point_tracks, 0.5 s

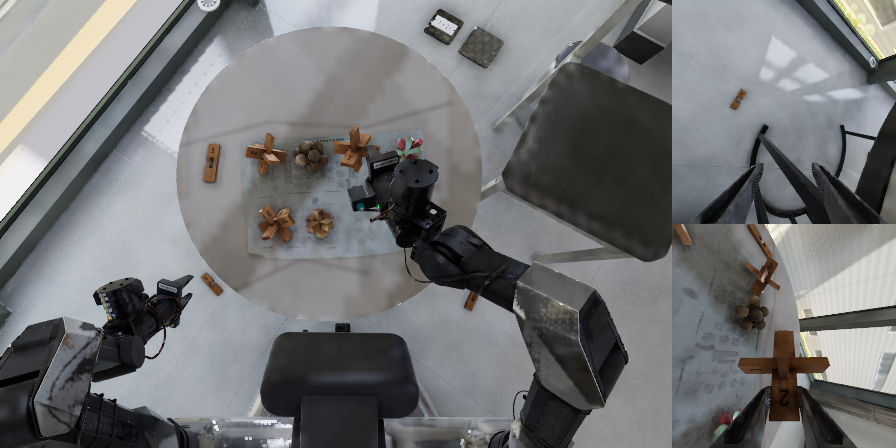R 63 -125 601, -26 -72 64, -14 -63 -77, 25. L -345 149 765, 18 -30 94, 23 -91 -33, 47. Camera 1161, -2 -15 -99
0: (394.4, 200.2, 0.524)
1: (370.9, 165.3, 0.618)
2: (369.5, 146.1, 0.584)
10: (152.3, 316.6, 0.652)
11: (189.7, 275.5, 0.753)
12: (187.5, 299.7, 0.776)

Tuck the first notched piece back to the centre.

0: (390.7, 190.6, 0.551)
1: (378.5, 157.6, 0.645)
2: (377.9, 148.8, 0.632)
10: (164.1, 315.0, 0.717)
11: (197.6, 281.1, 0.824)
12: (191.8, 303.3, 0.841)
